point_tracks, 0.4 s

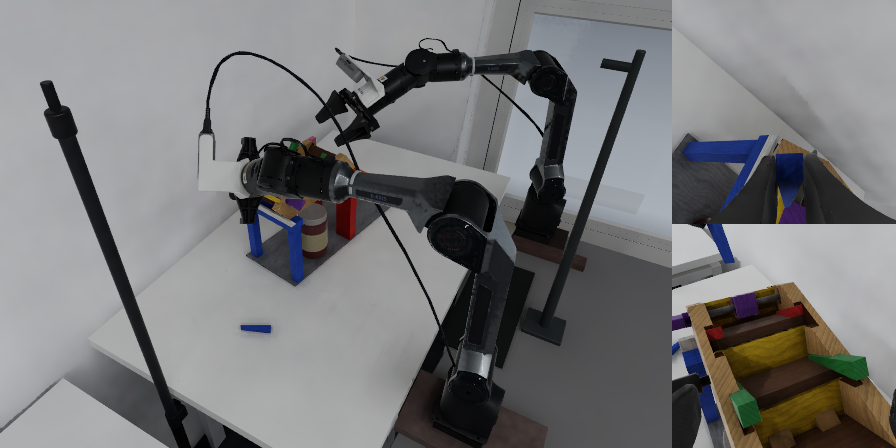R -9 -201 996, -83 56 1, -42 -63 65, 88. L -180 -72 865, -45 0 89, 1 -100 1, 11. Camera 775, 0 -78 -63
0: (379.0, 95.5, 0.995)
1: (342.7, 141.3, 0.961)
2: (321.2, 115.6, 1.031)
10: (257.0, 178.7, 0.758)
11: (237.0, 176.0, 0.865)
12: (236.7, 193.0, 0.865)

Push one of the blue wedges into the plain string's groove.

0: (377.3, 97.2, 0.998)
1: (340.8, 143.1, 0.966)
2: (320.0, 117.1, 1.036)
10: (263.1, 150.4, 0.759)
11: (240.7, 147.7, 0.863)
12: (237.7, 158.3, 0.862)
